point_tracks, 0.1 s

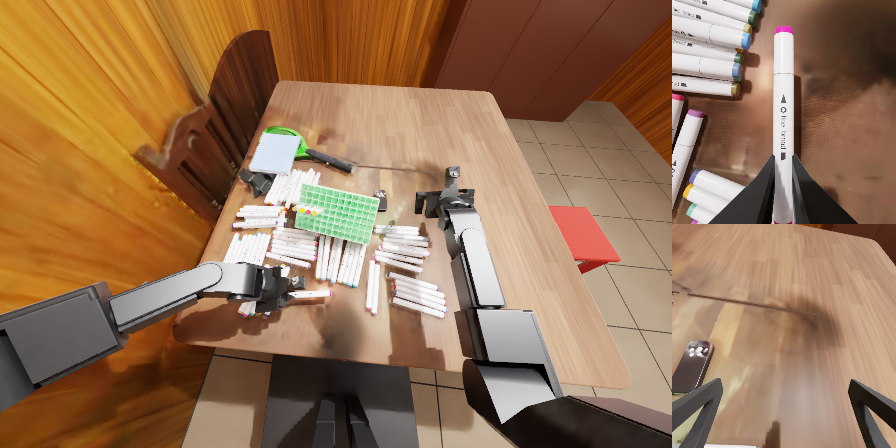R 300 -89 632, 11 -49 87, 99 -4 -15, 99. L -121 191 575, 45 42 79, 5 87 -49, 12. Base. Camera 646, 0 -50 -87
0: (451.5, 211.9, 0.528)
1: (416.0, 195.3, 0.640)
2: (458.5, 193.0, 0.623)
10: (258.3, 286.5, 0.480)
11: (290.9, 301.0, 0.567)
12: (291.6, 288.6, 0.583)
base: (0.000, 0.000, 0.000)

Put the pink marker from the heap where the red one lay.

10: (260.2, 288.4, 0.488)
11: (292.1, 300.3, 0.578)
12: (292.5, 292.7, 0.587)
base: (0.000, 0.000, 0.001)
